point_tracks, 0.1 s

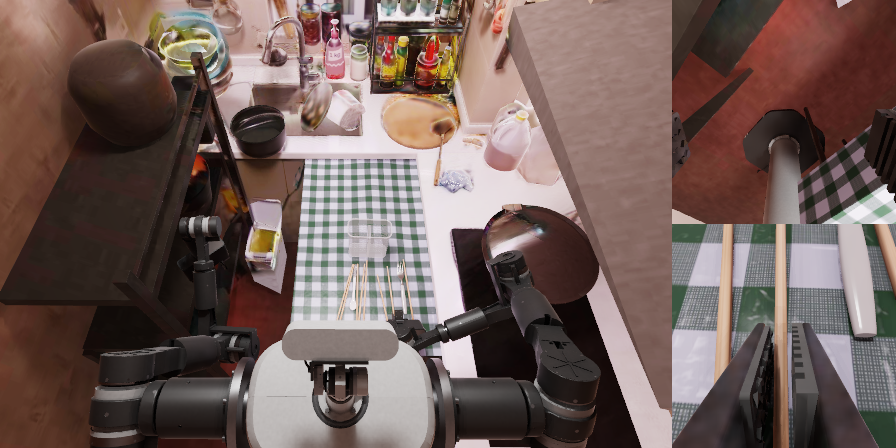R 204 323 1395, -2 -19 98, 100 -4 1, 8. L -411 165 1351, 1 55 84, 76 -55 35, 80. Camera 1359, -1 -56 -83
0: (401.4, 333.5, 1.277)
1: (391.2, 317.8, 1.395)
2: (399.4, 317.5, 1.395)
10: (202.7, 256.2, 1.251)
11: (225.7, 264.8, 1.369)
12: (199.8, 282.5, 1.333)

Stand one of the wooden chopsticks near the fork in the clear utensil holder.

0: (401.4, 333.4, 1.277)
1: (392.5, 317.7, 1.395)
2: (398.2, 317.5, 1.395)
